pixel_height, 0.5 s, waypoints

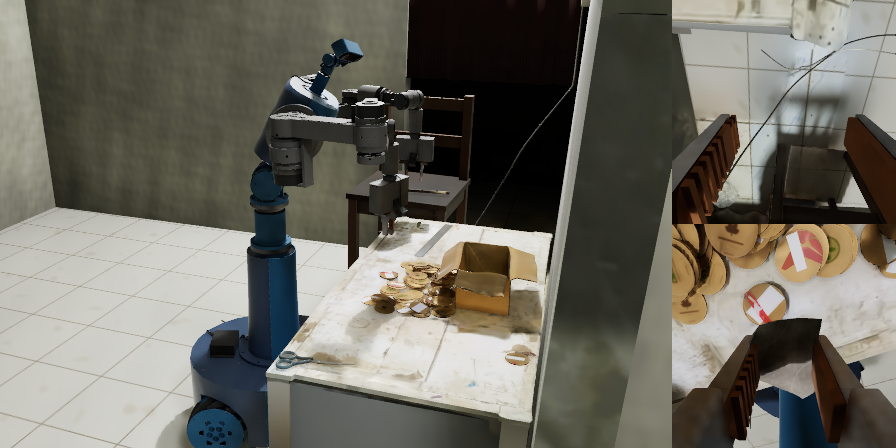R 151 680 1816, 0 100 -1, -65 0 -76, 22. L 290 693 2415, 0 100 0, -96 0 29, 47. Base. Head -23 60. Camera 841, 0 34 94, 100 0 0

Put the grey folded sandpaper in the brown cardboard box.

R388230161500500500495 L414177148500500500499 B519517529 E500499
